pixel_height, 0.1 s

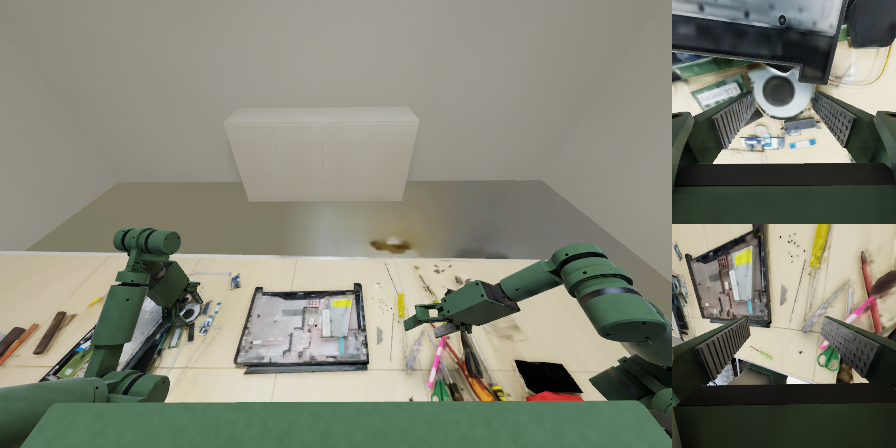R 201 573 248, -45 89 9, 89 45 0, 84. L -484 714 370, -1 100 0, 13 0 99, 70. Base. Camera 724, -1 66 75, 100 1 0

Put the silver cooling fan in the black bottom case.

R420330151500500500501 L192312012500500495486 B500500500
